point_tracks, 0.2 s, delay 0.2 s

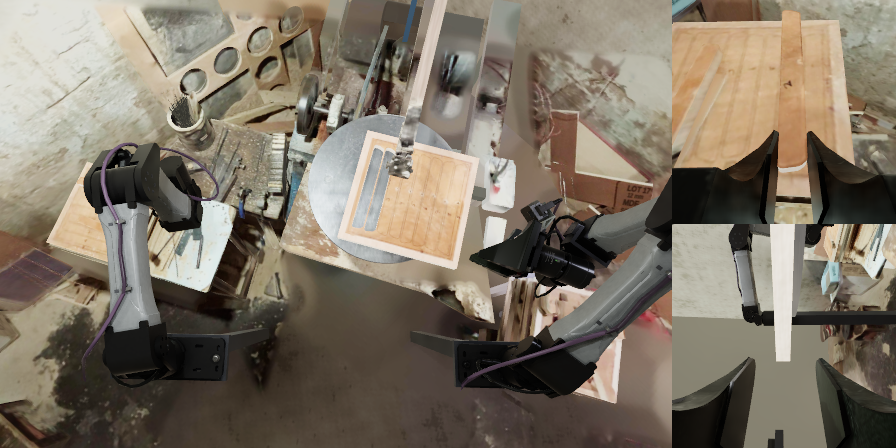R 284 59 770, -92 -37 11, 2 22 97, 50. L -514 -80 1019, -96 -15 25, 23 -92 32, 21. Camera 773, -1 -22 -97
0: (542.2, 278.1, 0.757)
1: (488.1, 251.6, 0.736)
2: (476.0, 256.9, 0.804)
10: (176.4, 199.1, 0.990)
11: (139.5, 185.7, 1.026)
12: (133.4, 200.1, 1.013)

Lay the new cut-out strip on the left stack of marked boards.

0: (547.1, 283.2, 0.753)
1: (491.8, 263.5, 0.727)
2: (478.5, 268.0, 0.795)
10: (176.0, 198.9, 0.993)
11: (136.4, 190.3, 1.022)
12: (133.7, 197.3, 1.016)
